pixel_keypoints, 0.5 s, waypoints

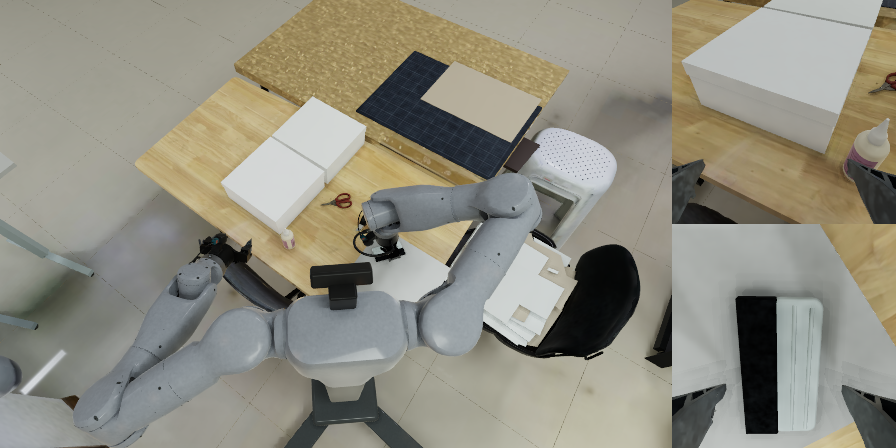R 166 74 1247, 19 42 89, -28 -85 45, 68. L -299 49 1210, 18 -44 88, 98 18 -12, 83. Camera 1267, -2 -47 -89

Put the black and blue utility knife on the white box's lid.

R541454536551495537530466532
